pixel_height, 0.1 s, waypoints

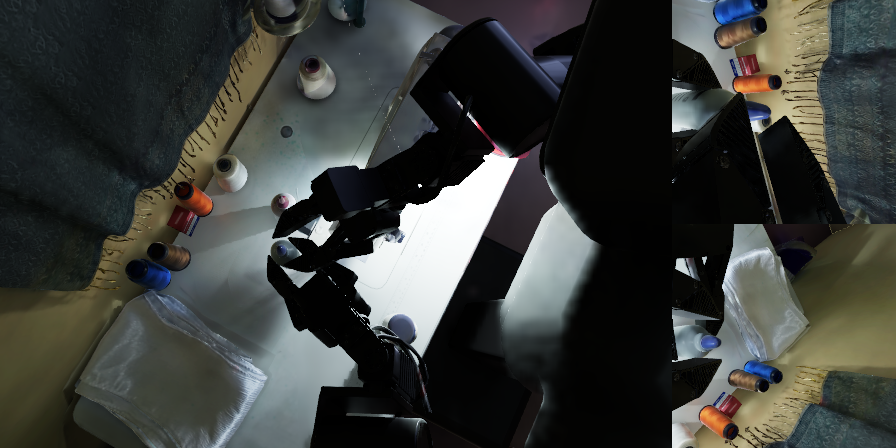R -62 676 93, -70 66 -28, -38 -1 93, 36. L -75 756 92, -54 56 62, 74 -3 67, 35. Camera 1000, 0 98 18, 100 0 0

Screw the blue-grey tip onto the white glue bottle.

R296242329500500501500 L286257242499502501465
